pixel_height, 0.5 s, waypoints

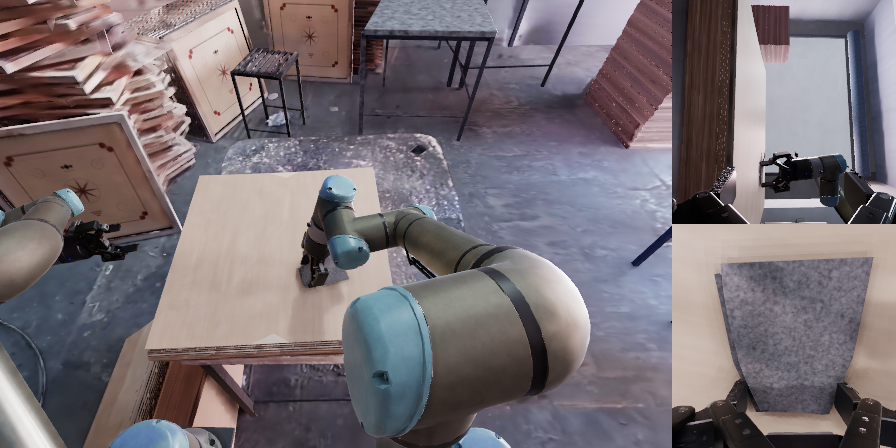R -91 804 497, -28 96 -8, 30 1 -96, 73. L -593 748 587, 98 -3 21, -3 -100 -1, 87. Camera 895, -2 77 64, 100 2 0

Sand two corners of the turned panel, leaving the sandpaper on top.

R300266091500508501489 L129237147500500500501
